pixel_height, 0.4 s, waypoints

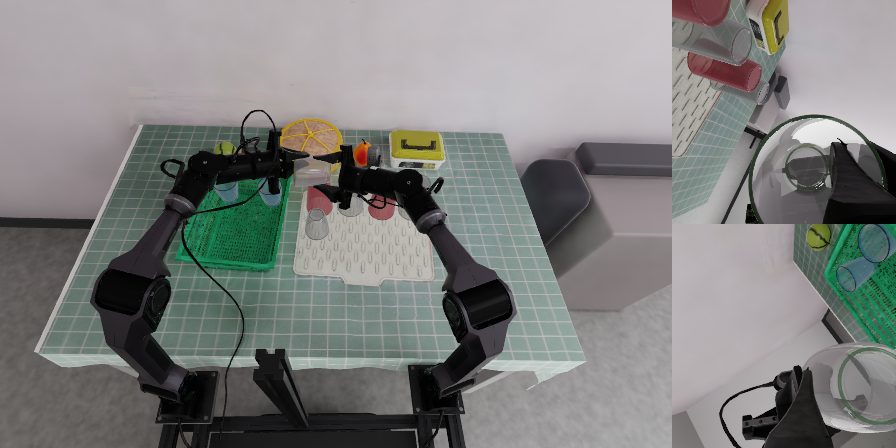R -20 616 558, -81 31 50, 1 85 -52, 62. L -62 596 578, 82 30 49, 8 -91 42, 14. Camera 926, 2 83 56, 100 -3 0

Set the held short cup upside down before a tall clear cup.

R319172307500501500481 L302158333501500500520
